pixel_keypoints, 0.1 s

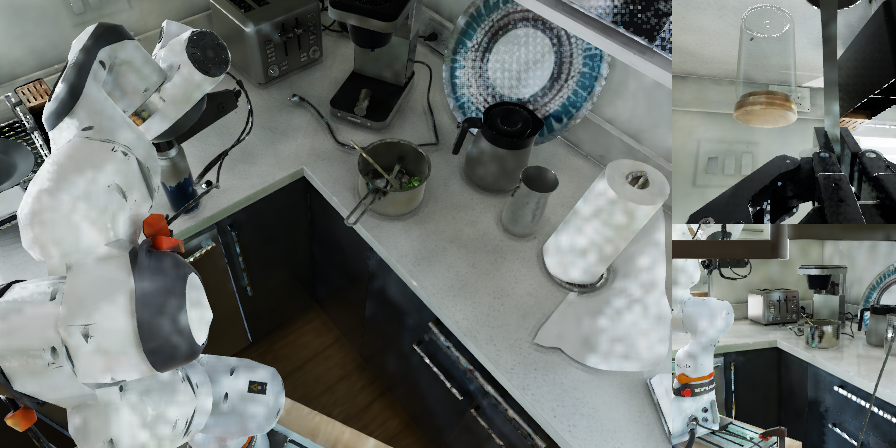R -376 -258 1006, -57 -4 82, -68 58 -44, 11. Camera 971, 0 -60 -80

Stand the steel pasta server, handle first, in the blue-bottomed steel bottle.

R334328541320338534312345539
